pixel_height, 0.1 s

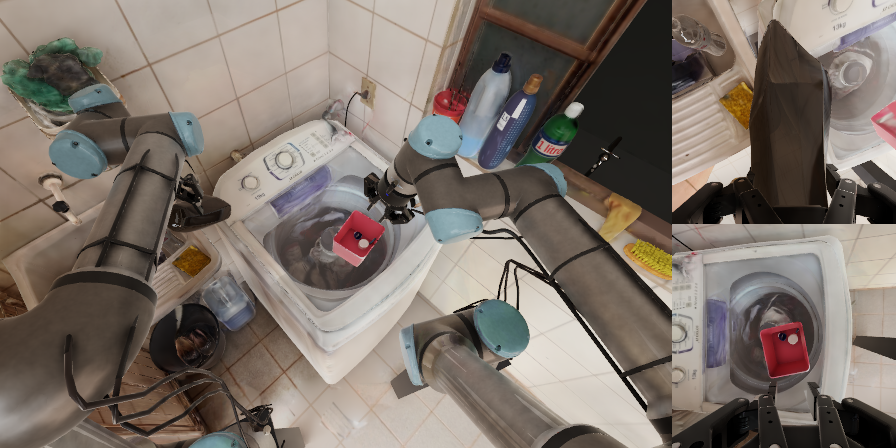R 101 648 438, -18 97 19, 67 26 -70, 36. L -369 670 436, 24 95 -22, 93 -16 32, 72. Camera 1081, 0 85 53, 100 0 0

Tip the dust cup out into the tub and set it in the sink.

R378212433500500500499 L144246406504445508460
